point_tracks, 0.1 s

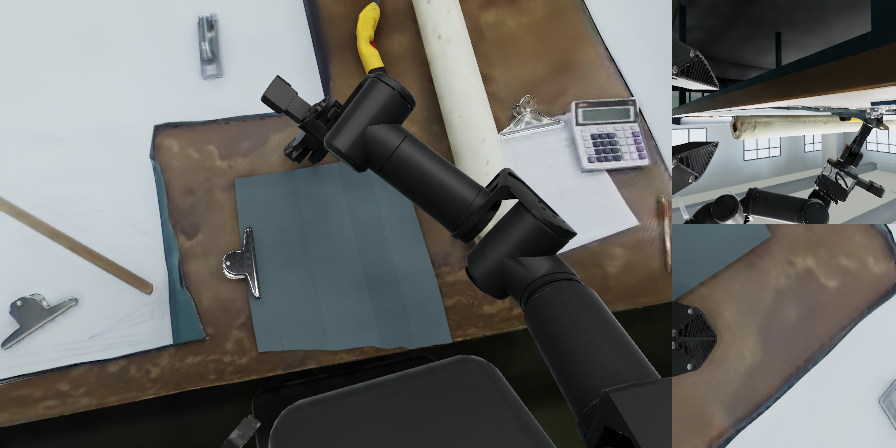R -91 -157 932, -43 3 90, 50 -83 26, 0. L -149 349 776, 63 -74 25, 3 -30 -95, 50. Camera 859, 0 -30 -95
0: (315.1, 137.2, 0.824)
1: (290.1, 152.5, 0.929)
2: (295.1, 145.0, 0.934)
10: (201.9, 485.1, 0.746)
11: (247.0, 426.8, 0.743)
12: (253.3, 421.7, 0.810)

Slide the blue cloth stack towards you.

0: (316.1, 137.7, 0.826)
1: (291.3, 152.9, 0.932)
2: (296.3, 145.5, 0.937)
10: (203.9, 484.9, 0.752)
11: (248.5, 427.5, 0.748)
12: (255.3, 422.5, 0.815)
